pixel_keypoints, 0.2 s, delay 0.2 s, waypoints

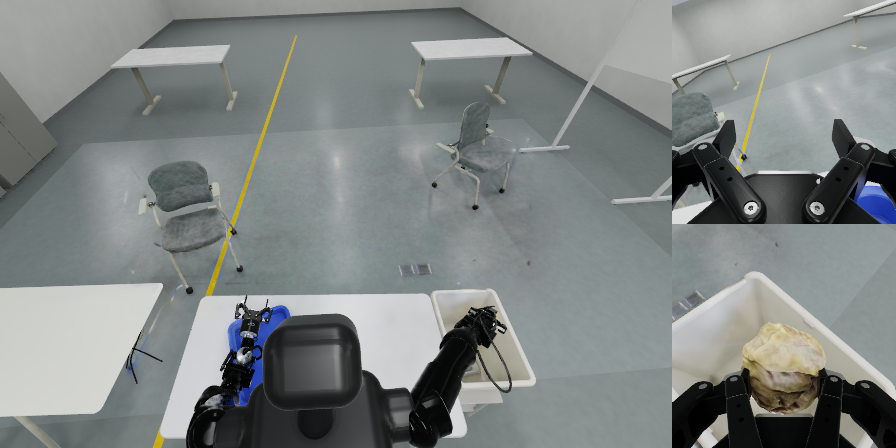R 635 389 1204, 56 18 81, 70 42 -58, 55. L -344 323 1278, 3 -71 70, 96 21 18, 87. Camera 1338, -2 -69 -73

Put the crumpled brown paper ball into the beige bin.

R649643500640629508666653492 L416649500
